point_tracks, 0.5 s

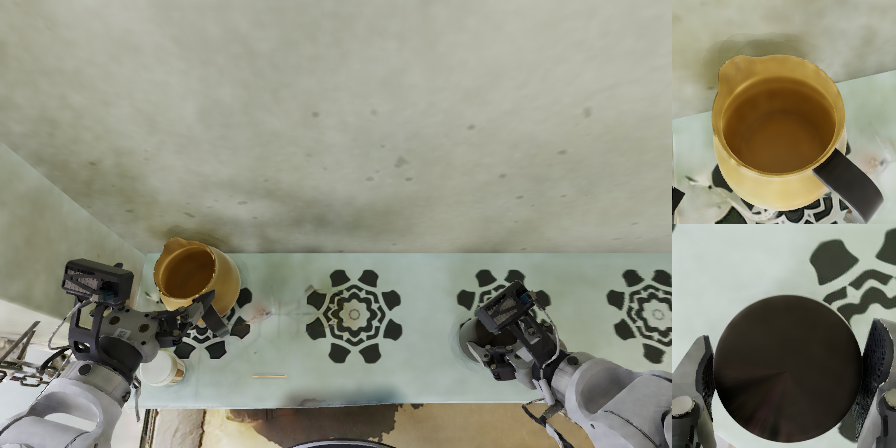R 237 166 672, -36 -17 92, 82 -53 22, 73. L -232 79 609, 22 -65 73, 97 20 -12, 119. Camera 762, -1 -41 -91
0: (554.0, 368.9, 0.562)
1: (467.5, 349.6, 0.662)
2: (512.4, 314.4, 0.682)
10: (118.9, 355.3, 0.521)
11: (216.2, 291.7, 0.601)
12: (123.6, 269.8, 0.617)

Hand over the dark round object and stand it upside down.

0: (552.2, 370.0, 0.565)
1: (472.1, 346.7, 0.668)
2: (505.8, 320.2, 0.684)
10: (117.4, 355.8, 0.522)
11: (214.6, 292.1, 0.603)
12: (120.8, 269.8, 0.617)
